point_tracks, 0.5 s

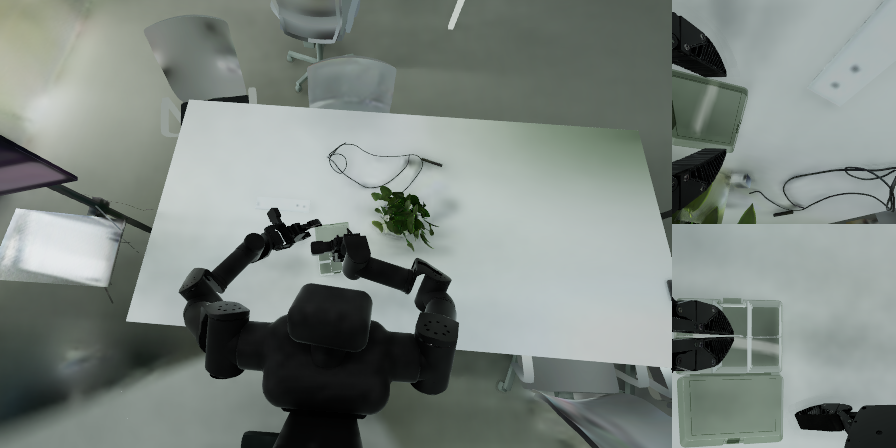R -2 141 1266, -19 32 93, -12 -95 30, 2. L -97 21 1341, 60 -14 79, 61 -56 -56, 80. Camera 1360, 0 -31 -95
0: (341.4, 250.3, 1.155)
1: (335.9, 259.6, 1.263)
2: (335.3, 254.6, 1.269)
10: (295.9, 233.1, 1.246)
11: (321.1, 222.6, 1.313)
12: (308.4, 234.7, 1.369)

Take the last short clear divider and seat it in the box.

0: (341.4, 250.5, 1.156)
1: (335.9, 259.5, 1.265)
2: (335.4, 254.9, 1.271)
10: (296.3, 233.5, 1.245)
11: (321.5, 222.9, 1.312)
12: (308.8, 235.2, 1.368)
